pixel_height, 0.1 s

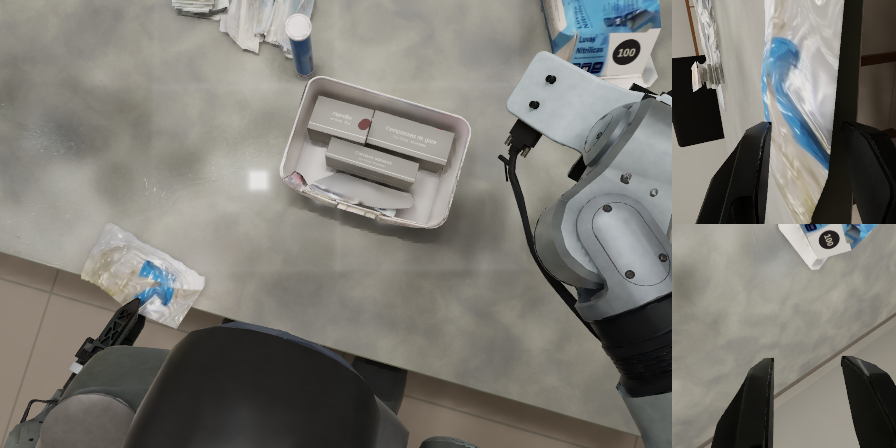R 248 406 114, 42 84 35, 42 -52 74, 30. L -282 688 -71, 40 38 84, -16 93 -34, 33. Camera 695, 0 100 7, 100 0 0

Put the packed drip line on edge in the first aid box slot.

R622125289500500500499 L139304007500501499501
